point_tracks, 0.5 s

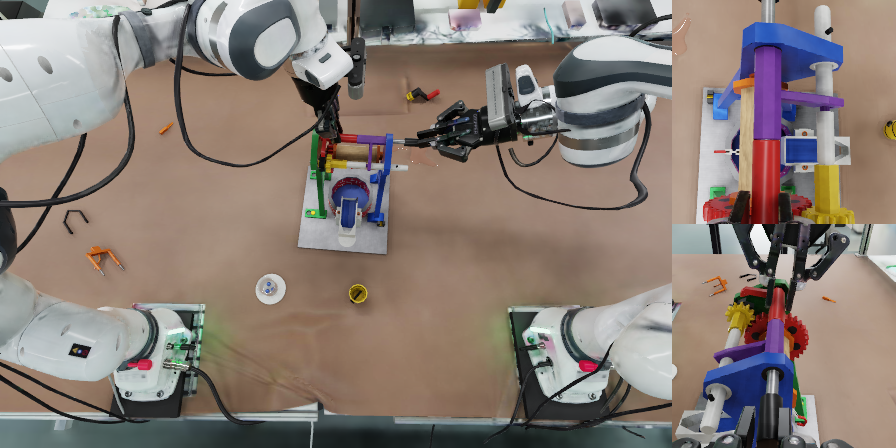R 187 -180 701, -86 8 51, 8 -95 30, 16. L -2 -194 719, 26 47 84, -8 88 -46, 18. Camera 930, -3 -33 -94
0: (486.2, 125.5, 0.641)
1: (424.3, 146.3, 0.696)
2: (424.4, 131.3, 0.707)
10: (318.2, 89.6, 0.617)
11: (334.5, 141.2, 0.710)
12: (336.0, 128.0, 0.727)

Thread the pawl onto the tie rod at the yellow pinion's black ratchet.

0: (482.6, 125.2, 0.641)
1: (421.2, 142.8, 0.699)
2: (421.2, 134.4, 0.705)
10: (317.7, 92.2, 0.615)
11: (334.8, 138.5, 0.715)
12: (335.6, 131.2, 0.723)
